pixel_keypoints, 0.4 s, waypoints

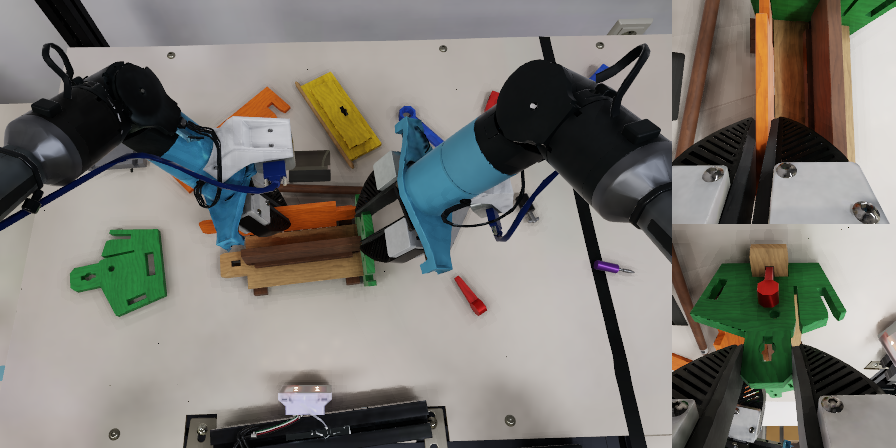R 38 3 541, -50 35 79, 12 93 -34, 32. L -74 -9 605, 50 40 77, 11 85 -52, 7. Camera 619, 0 -34 -94

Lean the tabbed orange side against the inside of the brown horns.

R602438500532492490534515510 L380428516445505515444486510
